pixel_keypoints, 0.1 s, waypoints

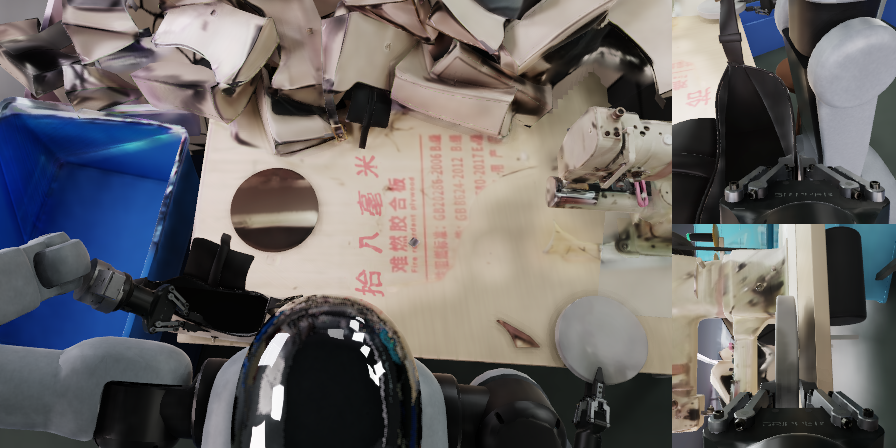R 541 309 1177, 30 -89 36, -3 36 93, 23. L -244 197 1077, 71 44 54, -32 90 -30, 8. Camera 1238, 2 -32 -95

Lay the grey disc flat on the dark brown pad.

R757805480766714490761716472 L316621499371663500374648498
